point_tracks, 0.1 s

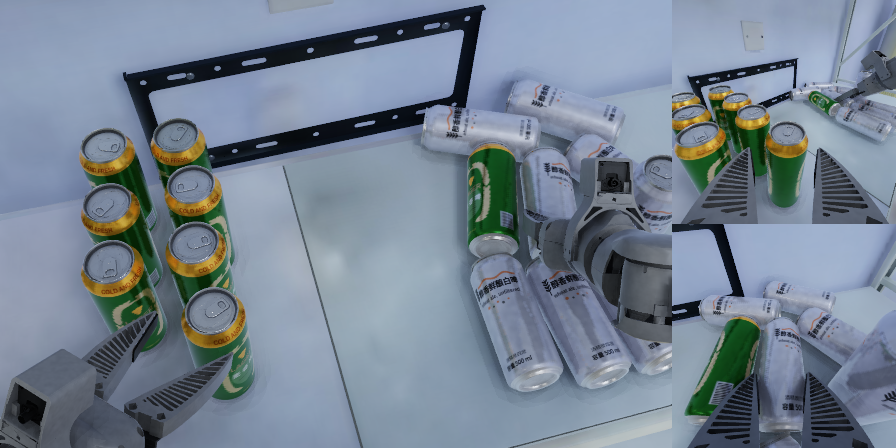R 286 -6 951, 4 -17 99, 100 4 -3, 63. L -152 122 735, 45 -39 80, 87 39 -30, 83. Camera 826, 0 -58 -82
0: (583.8, 236.1, 0.833)
1: (524.3, 218.0, 0.953)
2: (588.5, 220.5, 0.950)
10: (99.6, 417.3, 0.639)
11: (227.0, 368.7, 0.720)
12: (144.0, 323.2, 0.751)

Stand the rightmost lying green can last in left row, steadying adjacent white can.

0: (583.3, 235.2, 0.833)
1: (539.5, 217.7, 0.952)
2: (571.9, 218.9, 0.951)
10: (98.0, 420.0, 0.636)
11: (226.6, 371.1, 0.717)
12: (142.8, 325.3, 0.748)
